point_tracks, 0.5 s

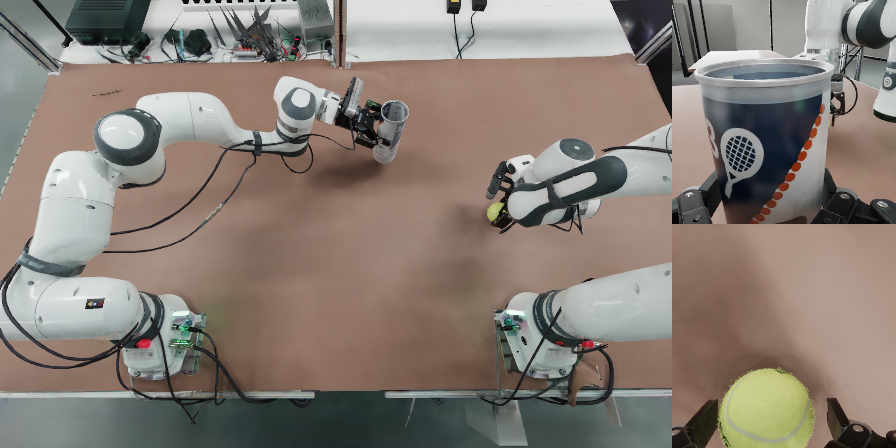R 523 -34 978, 1 37 93, 48 -82 32, 85. L 168 -272 912, 94 31 14, -25 91 -34, 74. Camera 936, -1 -35 -94
0: (519.2, 196.7, 0.866)
1: (493.6, 227.0, 0.961)
2: (503.9, 200.5, 0.994)
10: (354.6, 118.9, 0.895)
11: (389.0, 146.2, 0.896)
12: (394.8, 120.7, 0.928)

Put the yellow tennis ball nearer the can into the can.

0: (517.9, 196.8, 0.866)
1: (495.1, 219.2, 0.971)
2: (500.0, 207.1, 0.986)
10: (354.6, 118.9, 0.895)
11: (390.2, 140.6, 0.903)
12: (393.6, 126.0, 0.921)
